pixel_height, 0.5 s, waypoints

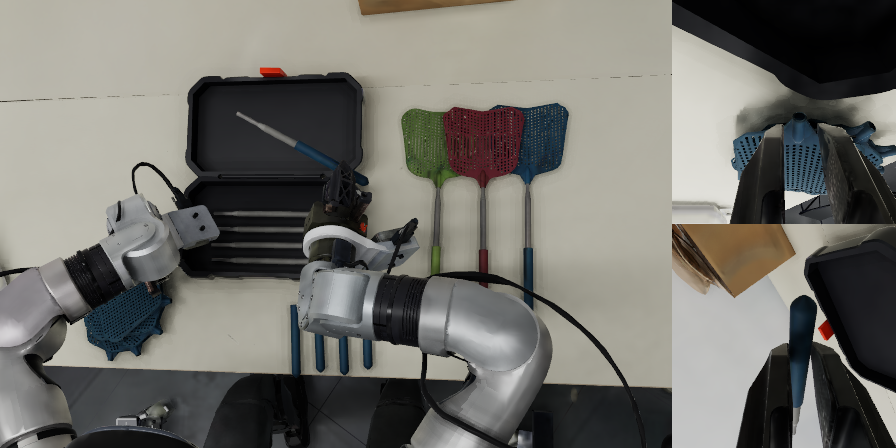R -119 707 227, 2 41 91, -50 79 -35, 12. L -396 831 140, -25 95 -17, 51 -2 -86, 19. Camera 864, -17 96 23, 98 17 0

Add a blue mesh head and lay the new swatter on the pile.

R341173157500500499488 L156271034501500500481
